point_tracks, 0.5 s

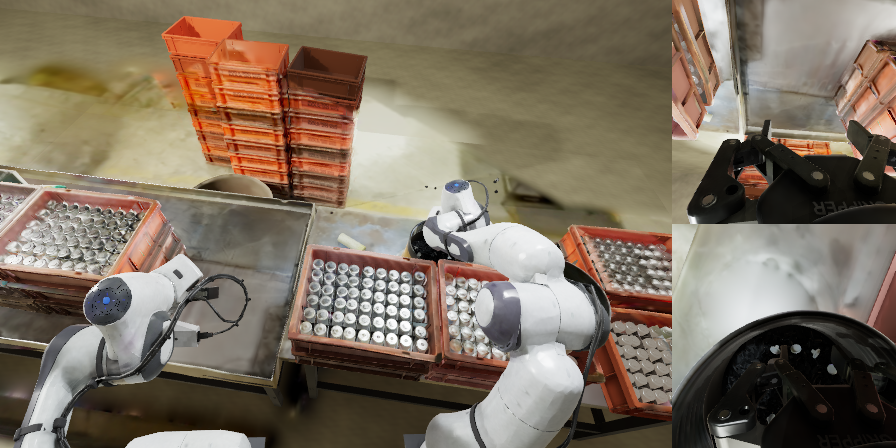R 433 102 1208, 25 61 75, 23 71 -66, 55. L -356 170 829, -4 16 99, -100 -1 -4, 88. Camera 1126, 3 -62 -78
0: (455.2, 232.3, 1.118)
1: (449.8, 244.1, 1.233)
2: (459.4, 259.9, 1.184)
10: (172.6, 294.1, 0.711)
11: (172.2, 291.8, 0.827)
12: (215.8, 292.0, 0.831)

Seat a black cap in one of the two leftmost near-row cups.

0: (455.2, 231.2, 1.126)
1: (449.8, 242.2, 1.242)
2: (458.9, 258.1, 1.194)
10: (172.6, 294.1, 0.711)
11: (172.1, 291.8, 0.827)
12: (216.0, 292.0, 0.831)
